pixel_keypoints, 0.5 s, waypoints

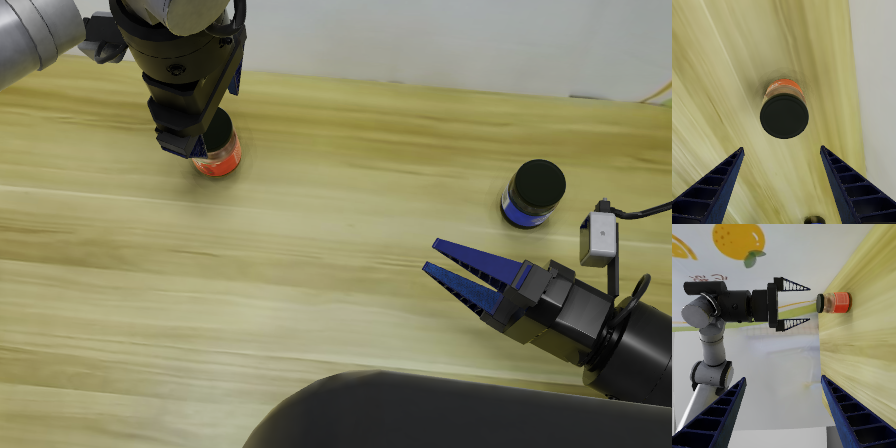R 94 31 721, -85 -51 16, 0 30 95, 77. L -126 -109 834, -1 30 95, 37 -89 28, 77. Camera 884, 0 -30 -95

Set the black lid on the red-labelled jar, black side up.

R719654500610527497596571503 L386265481422288485382413483
